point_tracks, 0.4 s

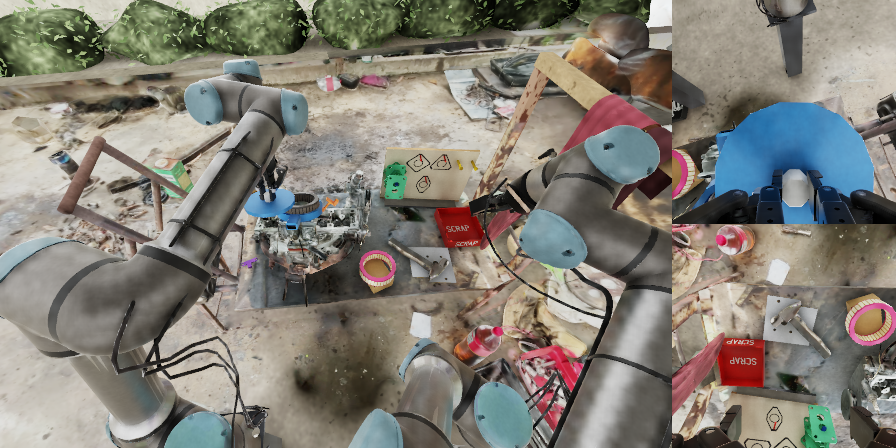R 360 -32 672, -3 19 98, -99 10 -5, 88. L -186 -79 792, 4 82 57, -97 -10 22, 23. Camera 924, -2 -63 -77
0: (525.7, 195.6, 0.554)
1: (513.2, 208.1, 0.674)
2: (468.4, 212.5, 0.669)
10: (259.5, 153.3, 0.723)
11: (260.9, 194.7, 0.797)
12: (275.4, 195.9, 0.787)

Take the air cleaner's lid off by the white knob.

10: (210.0, 205.5, 0.646)
11: (223.8, 239.9, 0.735)
12: (230.0, 242.3, 0.728)
